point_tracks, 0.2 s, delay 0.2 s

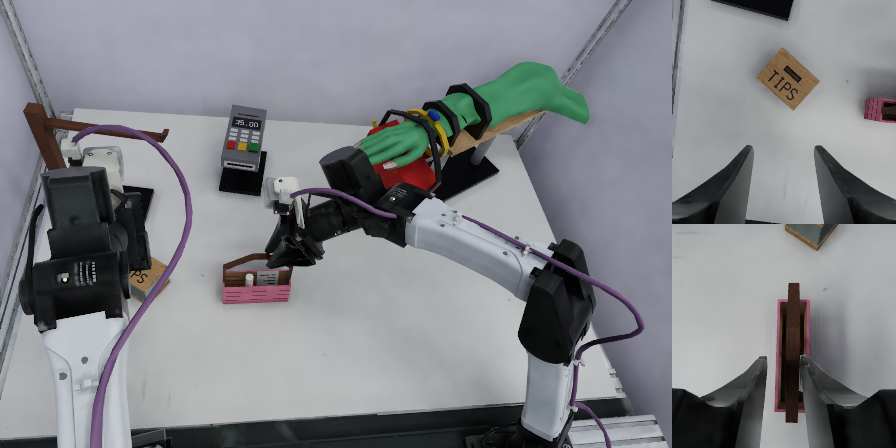R -107 50 819, -93 33 19, -16 -80 58, 26. L -305 31 679, -30 -25 92, 95 -11 28, 46. Camera 859, 18 -57 -80
0: (338.3, 230.8, 0.796)
1: (272.9, 265.9, 0.806)
2: (270.4, 243.0, 0.832)
10: (103.4, 276.4, 0.568)
11: (140.6, 243.5, 0.688)
12: (88.9, 249.1, 0.669)

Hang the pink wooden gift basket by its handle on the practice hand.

0: (327.7, 230.1, 0.794)
1: (261.7, 263.7, 0.805)
2: (260.1, 240.3, 0.831)
10: (103.4, 276.3, 0.568)
11: (140.5, 243.6, 0.688)
12: (89.0, 249.2, 0.670)
